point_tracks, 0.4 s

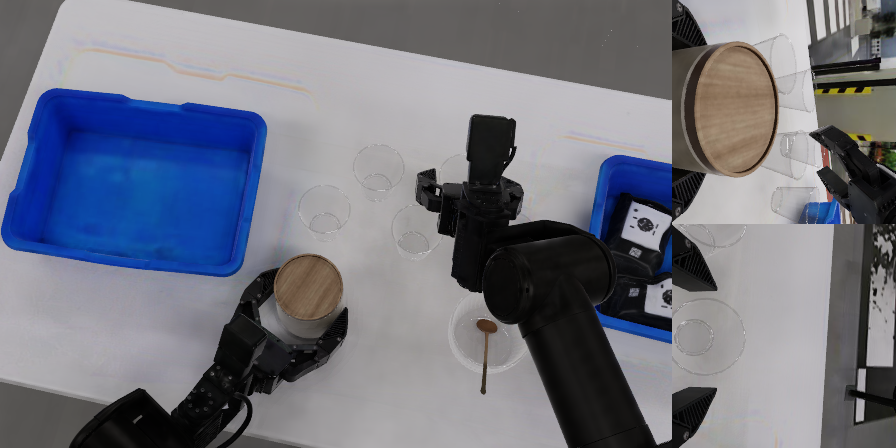R 174 -58 1165, 8 -33 94, 99 11 -5, 84. L -22 86 1153, 57 -58 58, 80 57 -21, 89. Camera 1138, 0 -35 -94
0: (471.9, 207.9, 1.052)
1: (426.9, 176.2, 1.167)
2: (504.8, 184.5, 1.163)
10: (263.5, 349.3, 1.083)
11: (352.2, 313.1, 1.141)
12: (287.0, 265.3, 1.165)

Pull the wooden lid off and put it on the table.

0: (470.7, 218.3, 0.986)
1: (413.3, 181.8, 1.095)
2: (495.4, 182.7, 1.098)
10: (263.5, 349.3, 1.083)
11: (339.6, 303.8, 1.146)
12: (299.3, 274.3, 1.160)
